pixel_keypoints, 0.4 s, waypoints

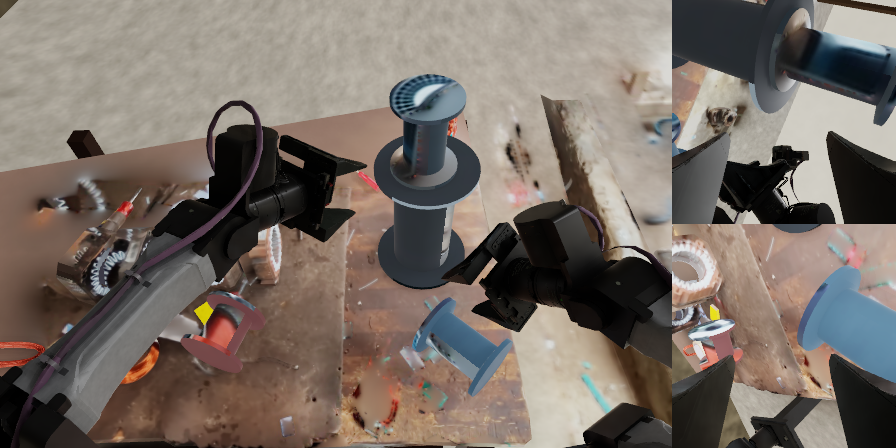R 197 99 730, -33 0 94, 68 70 23, 71. L 19 -51 697, 56 -29 77, 19 -86 -47, 73. Camera 823, -10 -63 -77

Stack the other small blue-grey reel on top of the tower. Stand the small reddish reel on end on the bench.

R603629497575593531625654475 L429513508474460557455541517
